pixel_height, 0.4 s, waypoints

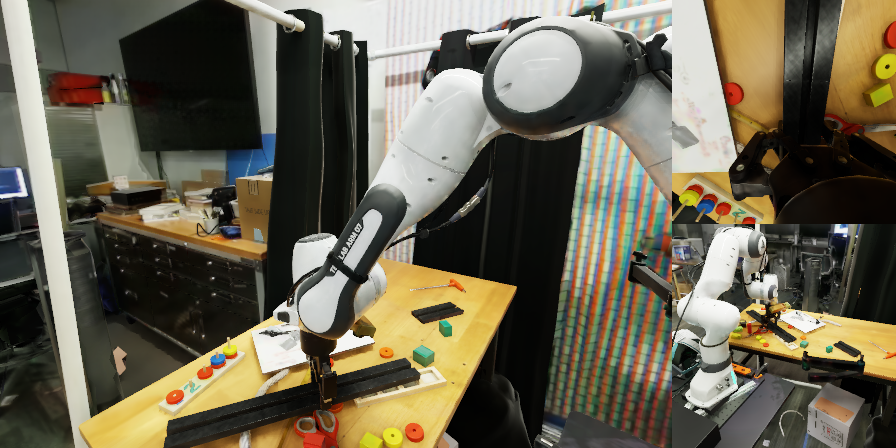R -46 513 584, 0 100 0, 34 0 -94, 63. Camera 539, -1 24 97, 100 3 0

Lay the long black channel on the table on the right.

R320368094500500500460
